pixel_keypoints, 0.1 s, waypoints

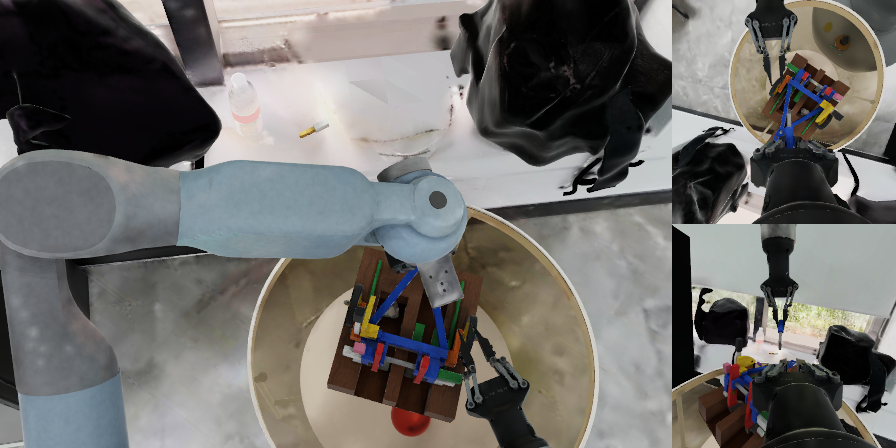R 193 160 992, -30 -79 54, 93 -37 -3, 20. L 125 54 990, 13 21 97, -94 33 5, 15. Camera 1232, 0 -40 -92

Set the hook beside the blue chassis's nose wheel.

R707770481656670494678655495 L550491476547517479560511480
